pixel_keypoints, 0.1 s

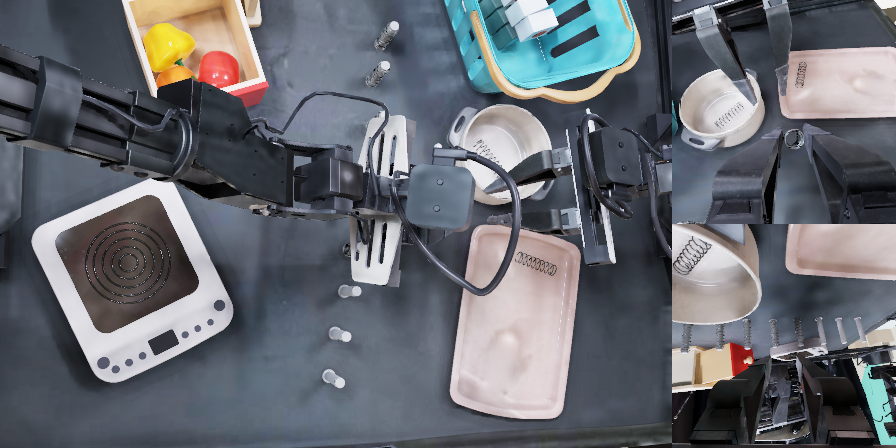R 169 -21 666, -89 14 44, 5 98 -20, 24. L 110 -8 634, 75 12 65, -11 99 -5, 13. Camera 715, 22 -10 -97

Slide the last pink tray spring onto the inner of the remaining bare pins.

R807459490684461517689526509 L515495448586545477589516478
